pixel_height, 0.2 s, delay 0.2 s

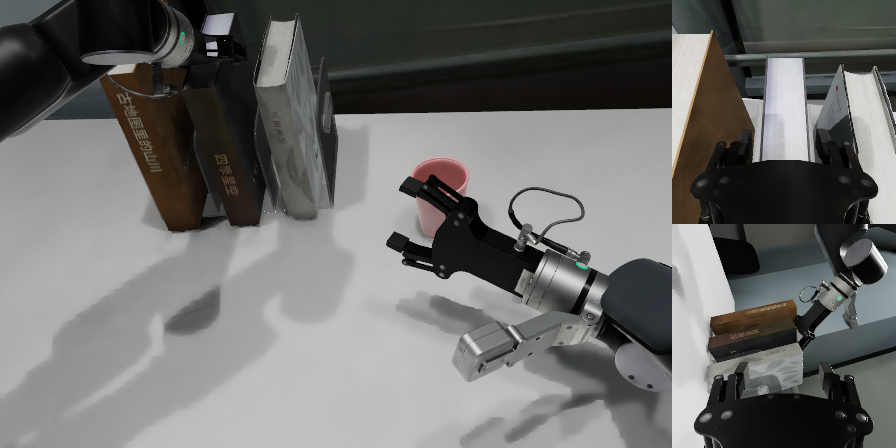R -8 528 511, -84 -20 50, 27 -96 6, 67. L -219 456 729, 3 67 74, 100 0 -5, 56. Camera 675, -11 71 69, 99 15 0

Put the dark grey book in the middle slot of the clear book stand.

R406216147500500500499 L183067263501502498502
